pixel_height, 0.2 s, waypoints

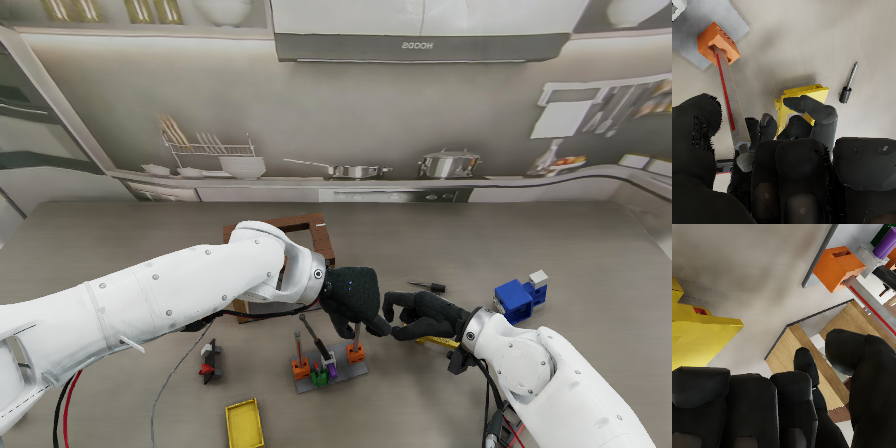R 107 617 380, -91 37 -21, 13 -22 -97, 15, tips -15 -136 175, -15 -164 175, -15 -132 119, 0 -126 108, 13 -127 98. L 51 582 341, 6 96 -26, 92 5 39, 20, tips -7 140 187, -8 170 181, -9 142 118, 2 139 106, 16 129 87. Camera 694, 1 69 72, 100 -1 0

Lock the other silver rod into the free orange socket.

R390324076500500500502t500500500i500500500l500500500 L364332125500500500502t501501500i500499500
